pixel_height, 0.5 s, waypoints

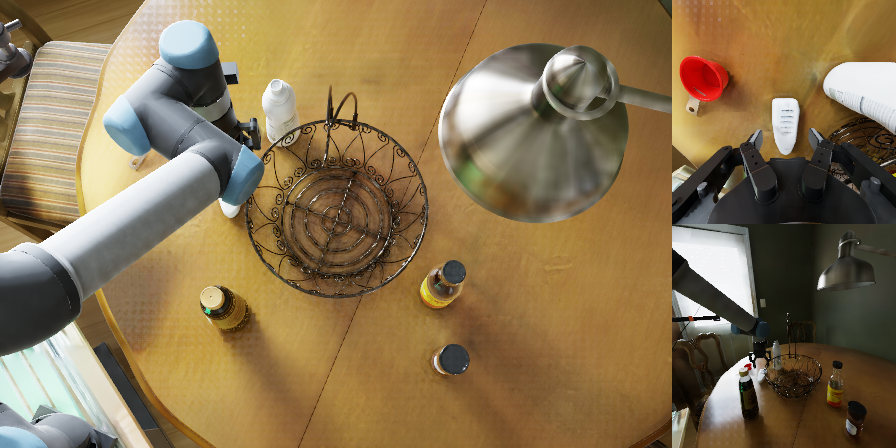R -185 1217 411, 5 97 -25, 100 -4 7, 71. Camera 1282, 0 97 24, 100 0 0

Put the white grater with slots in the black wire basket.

R229166026500500501496
